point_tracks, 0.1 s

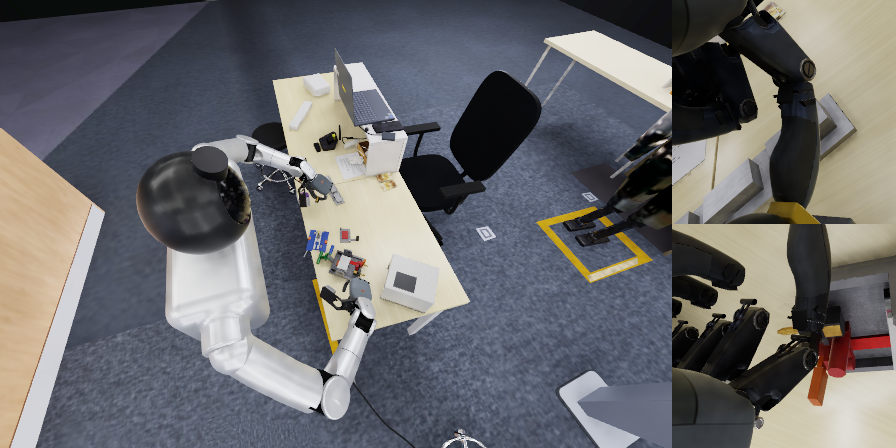R 30 285 1025, -34 51 79, 6 -83 56, 37, tips 22 90 51, 6 151 132, -22 87 78, -43 102 82, -63 120 75. L -92 -125 1300, -14 45 88, -94 -35 3, 4, tips 21 -61 65, 13 -121 128, -18 -101 59, -38 -117 63, -56 -130 67. Camera 1081, 0 -56 -83
0: (355.9, 286.5, 0.930)
1: (343.3, 303.4, 1.009)
2: (343.9, 289.2, 1.041)
3: (0.022, 0.090, 0.051)
4: (0.006, 0.151, 0.132)
5: (-0.022, 0.087, 0.078)
6: (-0.043, 0.102, 0.082)
7: (-0.063, 0.120, 0.075)
10: (319.5, 185.2, 1.194)
11: (315.3, 198.2, 1.301)
12: (319.8, 199.9, 1.300)
13: (0.021, -0.061, 0.065)
14: (0.013, -0.121, 0.128)
15: (-0.018, -0.101, 0.059)
16: (-0.038, -0.117, 0.063)
17: (-0.056, -0.130, 0.067)

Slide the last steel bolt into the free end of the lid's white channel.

0: (355.9, 286.4, 0.930)
1: (343.3, 303.7, 1.008)
2: (343.9, 288.9, 1.042)
3: (0.022, 0.090, 0.050)
10: (319.3, 186.6, 1.182)
11: (314.9, 199.6, 1.288)
12: (318.6, 201.1, 1.288)
13: (0.020, -0.061, 0.064)
